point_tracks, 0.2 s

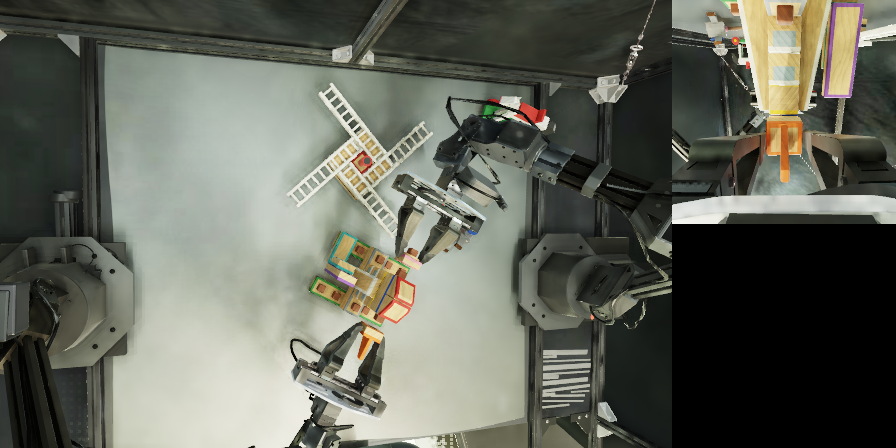R 115 49 598, -47 88 -7, 85 47 24, 30. L 51 170 590, 45 -89 9, -86 -46 -22, 31. Camera 711, 24 3 -97
0: (445.3, 187.6, 0.606)
1: (397.4, 248.0, 0.592)
2: (423.3, 262.6, 0.604)
10: (333.9, 408.3, 0.578)
11: (355.5, 328.4, 0.584)
12: (383.4, 341.7, 0.595)

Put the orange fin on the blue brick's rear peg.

0: (443.3, 191.6, 0.606)
1: (403.3, 256.5, 0.596)
2: (413.7, 262.3, 0.600)
10: (335.8, 404.5, 0.578)
11: (366.0, 328.8, 0.587)
12: (377.0, 334.1, 0.592)
